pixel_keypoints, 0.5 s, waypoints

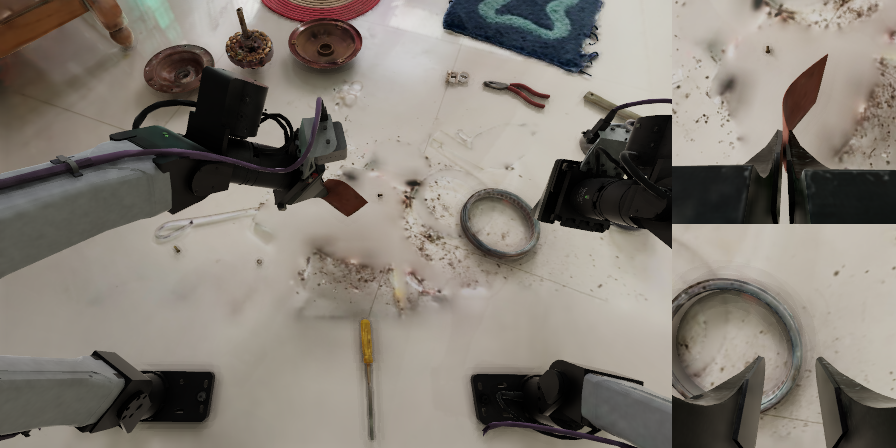R 385 -21 538, 13 -18 98, 98 19 -9, 41. L -22 -58 501, 80 5 60, 19 92 -34, 3. Camera 551, 0 -41 -91

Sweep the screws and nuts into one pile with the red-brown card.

R762500497696477496728485498 L436417490497442520501428490
